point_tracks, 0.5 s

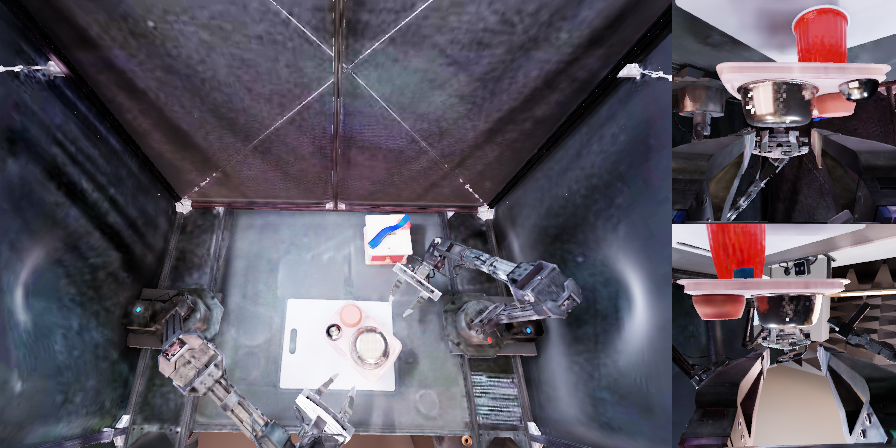R 181 243 946, -58 81 -2, 79 56 -24, 44. L 22 415 851, 49 -40 78, -80 -55 22, 44. Camera 1142, 1 -42 -91
0: (422.1, 273.9, 0.948)
1: (389.0, 300.7, 0.954)
2: (407.6, 314.6, 0.938)
10: (320.1, 422.9, 0.758)
11: (334.5, 374.7, 0.859)
12: (354.4, 391.1, 0.844)

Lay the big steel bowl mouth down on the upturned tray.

0: (422.6, 273.5, 0.950)
1: (389.5, 300.3, 0.956)
2: (407.9, 314.0, 0.940)
10: (315.1, 429.9, 0.742)
11: (331.9, 381.1, 0.843)
12: (351.7, 398.5, 0.827)
